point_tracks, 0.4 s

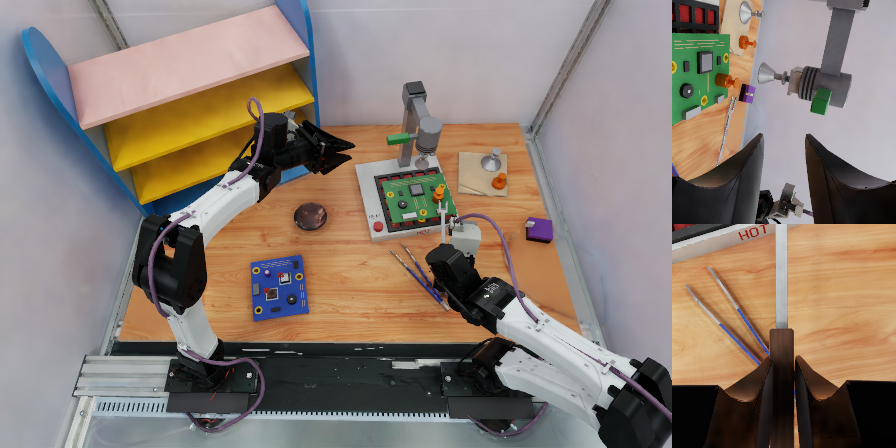R 249 102 933, 10 -36 93, 99 10 -7, 16. L 20 -167 919, 77 -35 54, 21 -67 -72, 31. Camera 966, -4 -52 -85
0: (453.0, 295.8, 0.822)
1: (436.6, 267.5, 0.934)
2: (452.5, 269.3, 0.931)
10: (302.0, 164.2, 0.854)
11: (347.5, 141.0, 0.901)
12: (342.5, 158.9, 0.938)

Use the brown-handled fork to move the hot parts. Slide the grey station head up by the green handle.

0: (452.6, 297.0, 0.823)
1: (438.4, 269.9, 0.936)
2: (447.1, 270.8, 0.935)
10: (302.0, 164.2, 0.854)
11: (347.5, 141.1, 0.901)
12: (342.5, 158.8, 0.937)
